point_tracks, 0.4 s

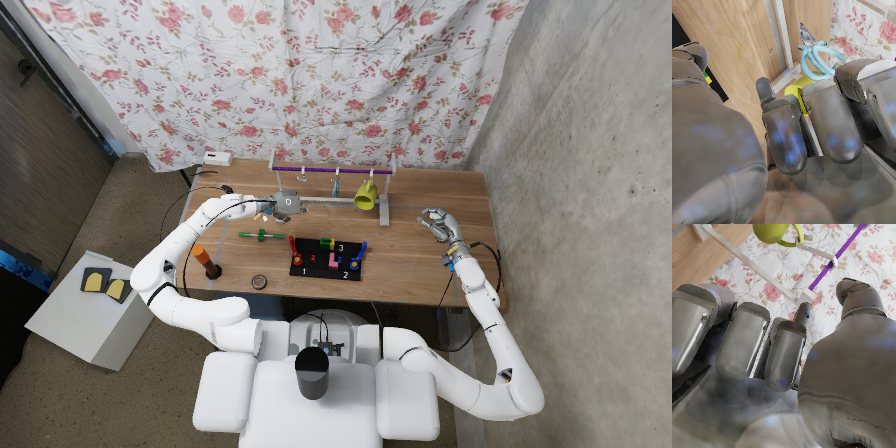R 303 -27 1263, -84 -25 48, -53 53 -66, 29, tips -62 -142 236, -58 -179 236, -29 -143 139, -8 -144 135, 11 -149 126. L -159 -41 1377, -1 4 100, 87 -49 3, 49, tips -70 138 222, -68 198 223, -33 154 124, -12 156 120, 8 162 113. Camera 1420, 0 -51 -86
0: (455.6, 224.8, 1.205)
1: (424.2, 212.9, 1.279)
2: (419.0, 219.9, 1.246)
3: (-0.062, -0.142, 0.236)
4: (-0.058, -0.179, 0.236)
5: (-0.029, -0.143, 0.139)
6: (-0.008, -0.144, 0.135)
7: (0.011, -0.149, 0.126)
10: (291.2, 210.9, 1.257)
11: (302.6, 208.9, 1.378)
12: (287.1, 217.6, 1.376)
13: (-0.070, 0.138, 0.222)
14: (-0.068, 0.198, 0.223)
15: (-0.033, 0.154, 0.124)
16: (-0.012, 0.156, 0.120)
17: (0.008, 0.162, 0.113)

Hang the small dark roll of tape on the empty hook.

0: (455.6, 224.8, 1.205)
1: (424.2, 212.8, 1.279)
2: (419.0, 220.0, 1.246)
4: (-0.058, -0.178, 0.236)
6: (-0.008, -0.144, 0.134)
10: (283.7, 221.8, 1.270)
11: (296.7, 220.4, 1.392)
12: (280.0, 232.2, 1.385)
13: (-0.071, 0.135, 0.222)
14: (-0.070, 0.202, 0.223)
